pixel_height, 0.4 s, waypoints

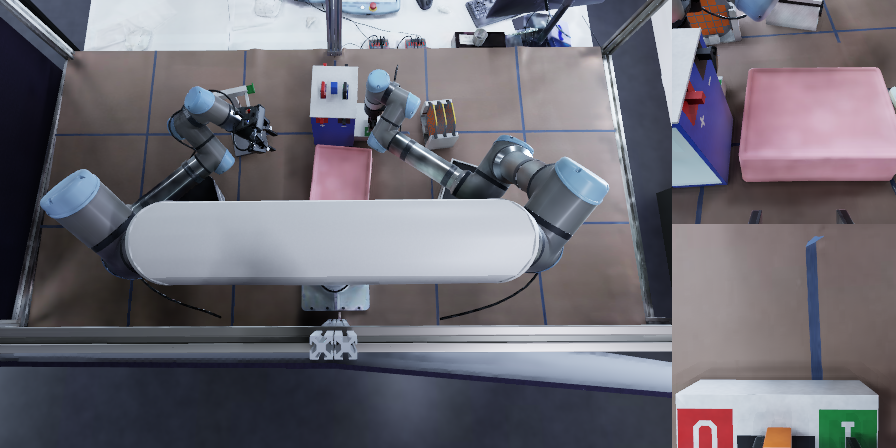R 130 1543 758, 0 100 0, -4 0 -100, 57. L -228 1306 572, 57 82 -6, -9 0 -100, 52. Camera 1607, -1 98 21, 100 1 0

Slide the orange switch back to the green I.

R371127064500500500499 L273142302500500500501
